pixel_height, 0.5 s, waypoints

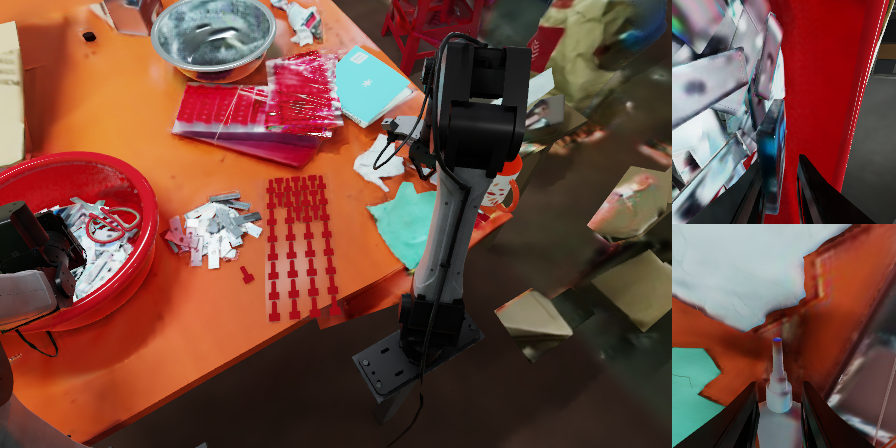R 194 689 583, 1 100 -1, 51 1 86, 32. L -487 632 401, -45 49 74, -26 -87 42, 25. Camera 706, 0 84 54, 100 -1 0

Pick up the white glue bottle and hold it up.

R426169016500500501499 L053227074500500499499
